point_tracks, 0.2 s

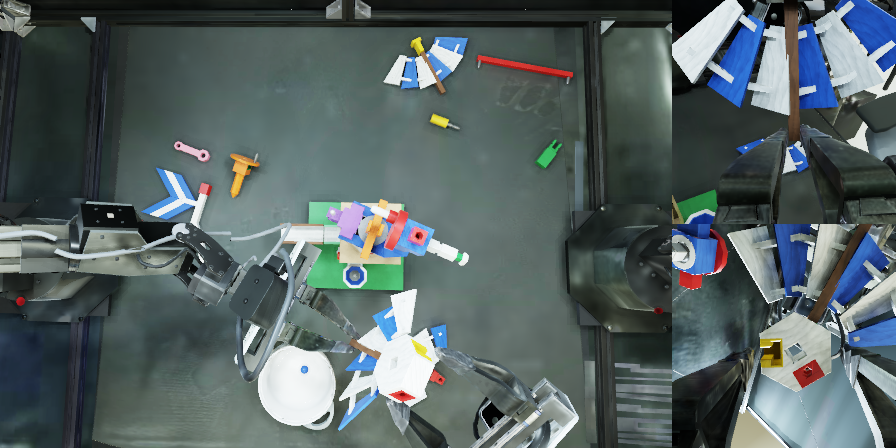R 78 146 379, -74 -65 15, -62 75 24, 60. L 14 136 481, 86 50 12, -46 85 -24, 8. Camera 694, -2 -9 -100
0: (524.9, 479.0, 0.361)
1: (449.1, 352.9, 0.369)
2: (392.0, 409.7, 0.388)
10: (258.0, 291.1, 0.466)
11: (342.7, 351.0, 0.477)
12: (353.5, 329.1, 0.484)

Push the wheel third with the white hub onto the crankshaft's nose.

0: (530.2, 483.2, 0.360)
1: (454.1, 356.7, 0.368)
2: (396.4, 413.7, 0.387)
10: (257.9, 291.3, 0.467)
11: (344.1, 348.0, 0.478)
12: (351.9, 332.3, 0.483)
